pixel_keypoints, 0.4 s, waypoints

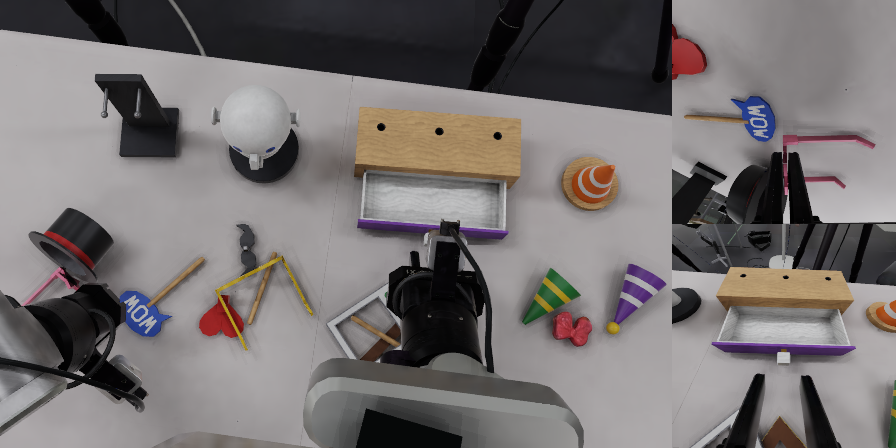R 127 54 891, 6 -58 81, 100 8 -1, 35. L -314 125 881, 0 0 100, -72 69 0, 4. Camera 934, 0 -24 -97

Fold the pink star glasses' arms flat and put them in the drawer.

R606675490569566480608562483 L209665455246649461257634461
